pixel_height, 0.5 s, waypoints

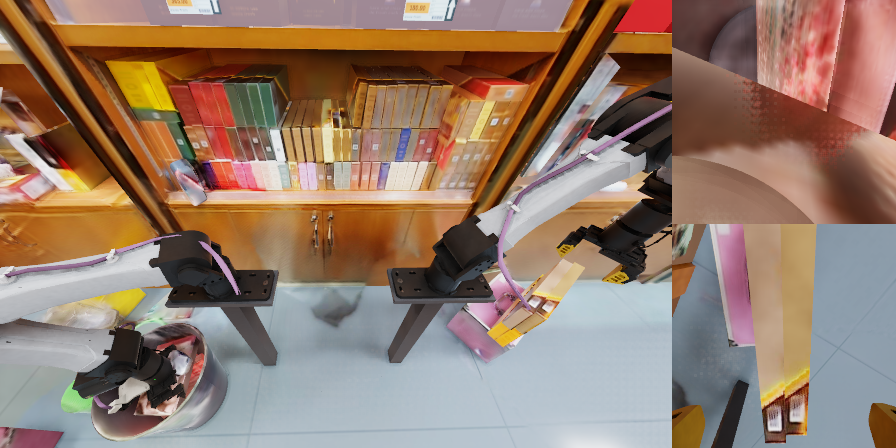R 639 450 333, 1 100 0, 57 0 -82, 79. L -447 758 149, -1 100 0, -60 0 80, 84. Camera 928, 1 69 73, 100 -1 0

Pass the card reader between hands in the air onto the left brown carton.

R585265478500500500501 L147357322508515504501
